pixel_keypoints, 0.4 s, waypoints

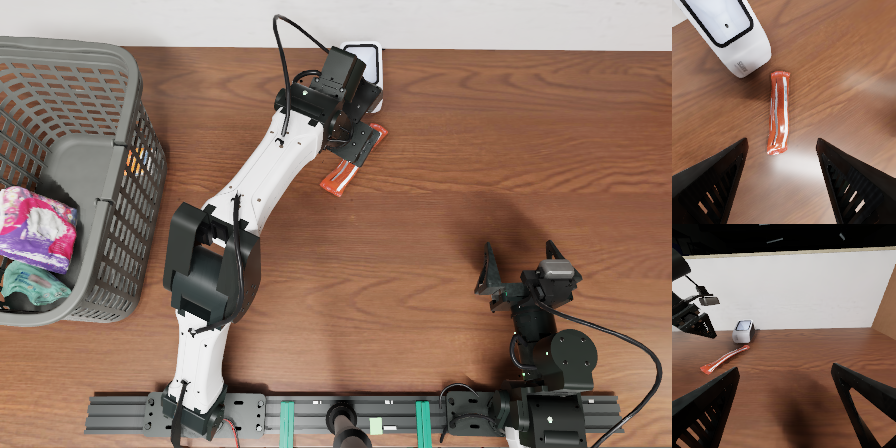R 284 40 741, -4 -92 39, 100 -3 4, 94. L 25 -153 867, 27 -1 96, 83 52 -22, 72. Camera 902, 2 -34 -94

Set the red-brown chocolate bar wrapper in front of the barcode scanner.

done
